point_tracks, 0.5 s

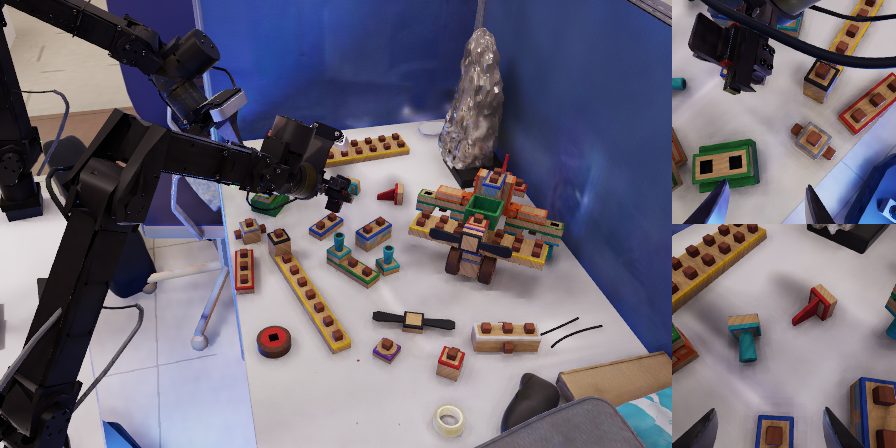R -7 -64 1121, 49 6 87, 79 39 -47, 59. L -181 -118 1105, 61 76 21, -52 59 -62, 44. Camera 740, 0 -78 -63
0: (295.1, 180.1, 1.016)
1: (314.7, 180.1, 1.139)
2: (349.7, 196.0, 1.102)
10: (188.3, 101.9, 1.080)
11: (221.6, 166.5, 1.085)
12: (244.4, 147.5, 1.125)

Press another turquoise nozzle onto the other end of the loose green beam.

0: (305.3, 179.3, 1.060)
1: (319.9, 177.7, 1.183)
2: (353.2, 189.8, 1.153)
10: (188.3, 101.8, 1.079)
11: (221.4, 166.6, 1.085)
12: (244.5, 147.3, 1.125)
